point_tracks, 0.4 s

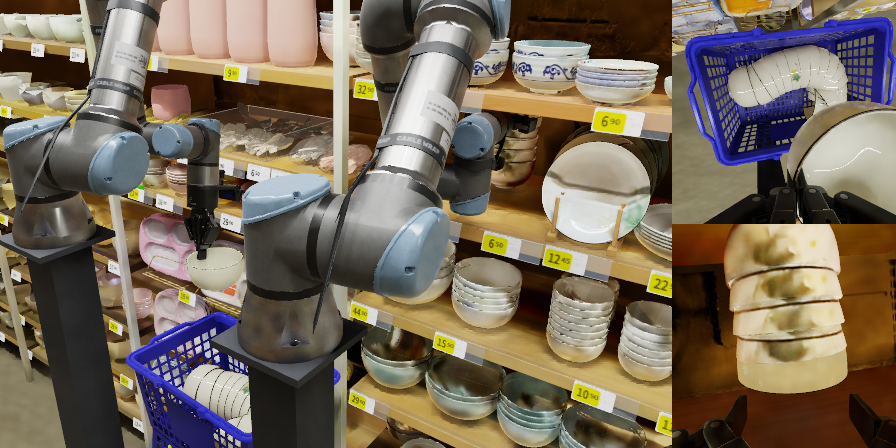R 390 -250 1392, 45 -30 84, -88 -27 38, 88. L -326 74 1480, -5 99 12, 68 12 -72, 4. Camera 485, 0 -93 -38
0: (494.3, 122.7, 1.291)
1: (530.4, 119.2, 1.371)
2: (483.7, 109.6, 1.412)
10: (202.6, 205.2, 1.465)
11: (204.1, 255.2, 1.471)
12: (198.9, 253.6, 1.489)

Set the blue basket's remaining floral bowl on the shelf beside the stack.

0: (494.5, 122.7, 1.291)
1: (530.4, 119.2, 1.371)
2: (483.7, 109.7, 1.412)
10: (206.4, 158.1, 1.432)
11: (204.5, 209.3, 1.441)
12: (201.7, 208.0, 1.457)
